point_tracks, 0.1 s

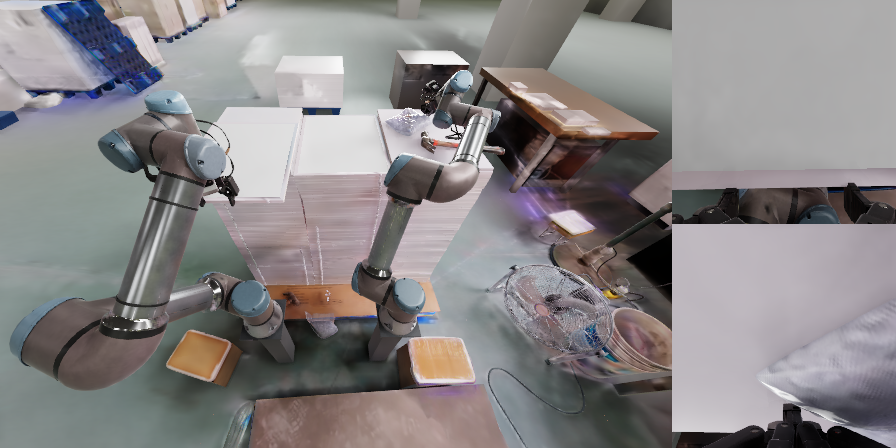R 461 -552 1164, -2 -8 100, -100 1 -1, 0. L -369 -60 730, -2 66 75, 100 0 3, 88. Camera 567, 1 -66 -75
0: (438.9, 103.5, 1.044)
1: (430.0, 113.8, 1.164)
2: (426.0, 113.9, 1.164)
10: (203.0, 173.6, 0.640)
11: (236.1, 204.8, 0.732)
12: (201.5, 204.9, 0.729)

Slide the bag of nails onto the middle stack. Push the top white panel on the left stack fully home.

0: (435.5, 104.7, 1.035)
1: (426.9, 115.0, 1.155)
2: (422.8, 115.0, 1.154)
10: (206.0, 167.9, 0.656)
11: (238.0, 199.2, 0.748)
12: (204.1, 199.2, 0.745)
